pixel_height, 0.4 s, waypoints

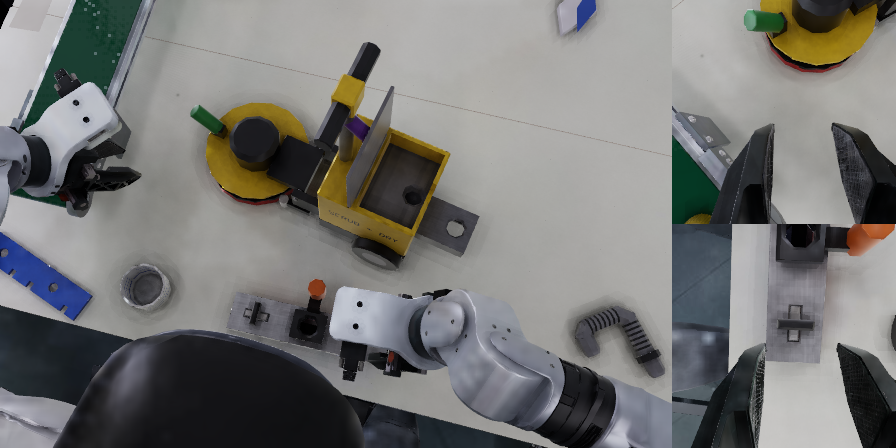R 44 671 71, -40 92 7, 19 0 98, 38. L -226 633 255, 48 82 32, 56 -1 -83, 32. Camera 761, 0 96 28, 100 0 0

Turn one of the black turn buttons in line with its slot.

R372339077499499500501 L127162128500500500499
